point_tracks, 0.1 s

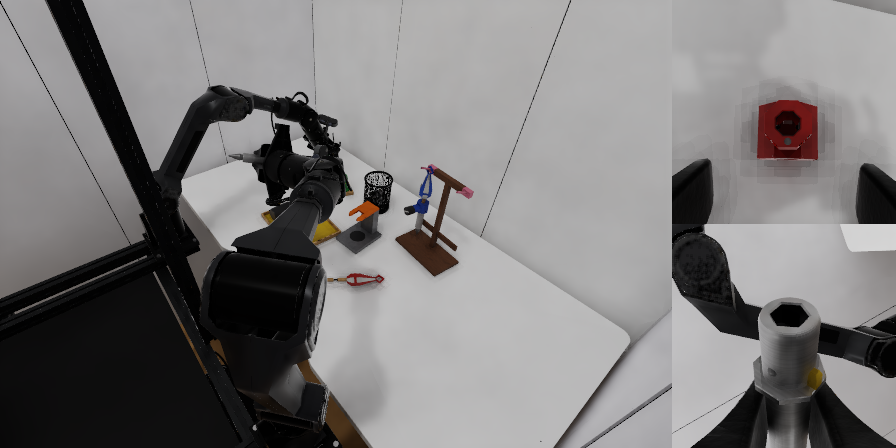R -145 -124 689, -59 -28 75, -16 96 24, 18. L -26 -243 1245, 32 38 87, 78 42 -46, 60. Camera 696, 0 -75 -67
0: (292.0, 170.5, 0.598)
1: (262.2, 150.1, 0.684)
2: (260.1, 169.6, 0.693)
10: (316.1, 134.3, 1.141)
11: (337.5, 158.5, 1.226)
12: (319.9, 151.0, 1.264)

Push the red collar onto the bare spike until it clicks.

0: (292.0, 170.5, 0.598)
1: (261.7, 154.8, 0.687)
2: (260.6, 165.1, 0.691)
10: (318.8, 135.7, 1.154)
11: (339.9, 159.7, 1.239)
12: (322.2, 152.4, 1.277)
